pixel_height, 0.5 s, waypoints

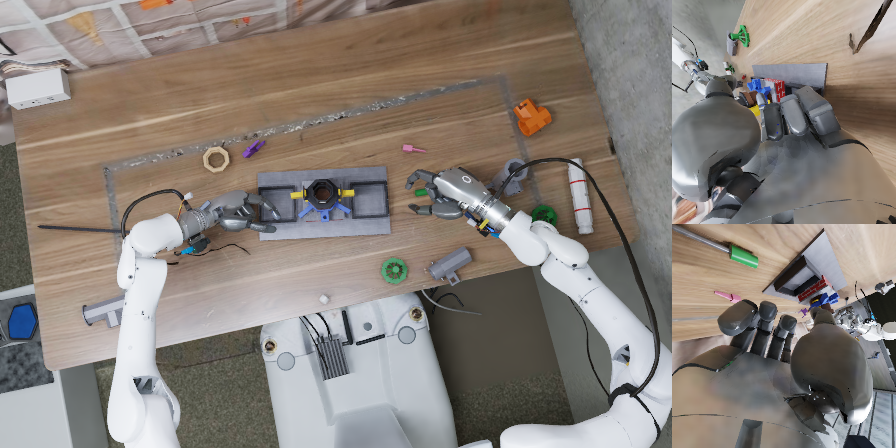R 171 1261 272, -73 68 -6, 14 6 -99, 32, tips -50 -138 239, -47 -180 239, -11 -127 172, 11 -127 167, 23 -134 139. L -141 1260 209, 80 35 -48, 10 71 70, 36, tips -74 142 220, -73 189 222, -32 148 127, -13 151 125, 2 166 111. Camera 1384, 0 99 16, 100 0 0

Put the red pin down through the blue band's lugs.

R432202088523472443502t500500500i500501500 L273224124500500500502t500501500i500500500r500500500
